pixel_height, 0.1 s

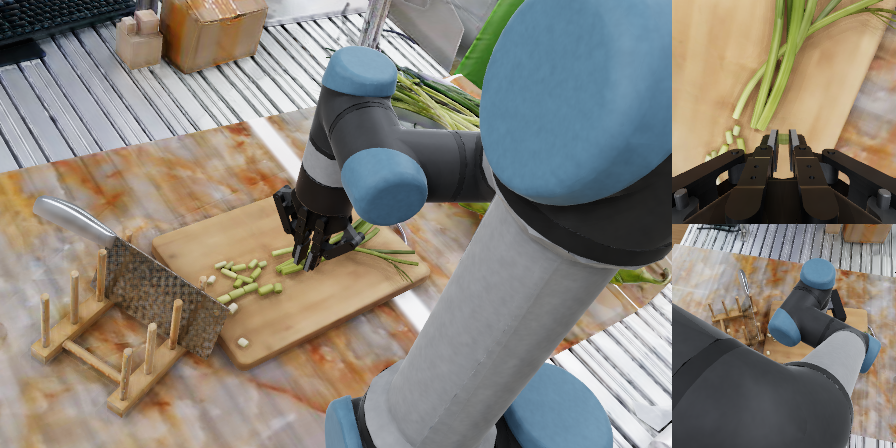R 130 719 679, 0 100 0, 83 0 -56, 10. Camera 803, 16 69 71, 97 -23 0

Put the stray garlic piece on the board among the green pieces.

R273263053500502501490
